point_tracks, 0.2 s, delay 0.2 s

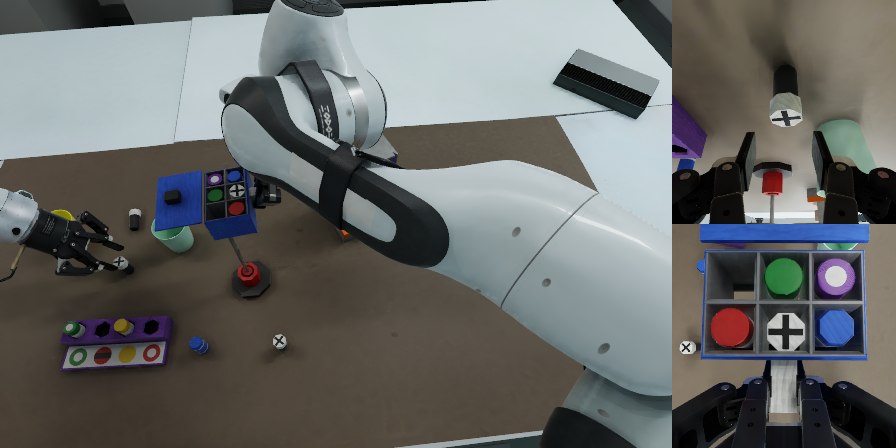R -134 -45 659, -33 55 77, -19 -84 51, 19. L -481 73 813, 54 43 72, 0 -86 51, 46. Camera 810, 0 -51 -86
0: (273.1, 150.7, 0.566)
1: (260.8, 207.3, 0.649)
2: (258.8, 189.5, 0.669)
10: (54.2, 235.0, 0.726)
11: (118.7, 244.0, 0.830)
12: (109.7, 271.3, 0.796)

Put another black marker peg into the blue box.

0: (273.1, 150.8, 0.566)
1: (260.3, 203.0, 0.654)
2: (259.3, 193.9, 0.664)
10: (63.1, 241.5, 0.752)
11: (124.4, 249.5, 0.855)
12: (116.1, 276.0, 0.822)
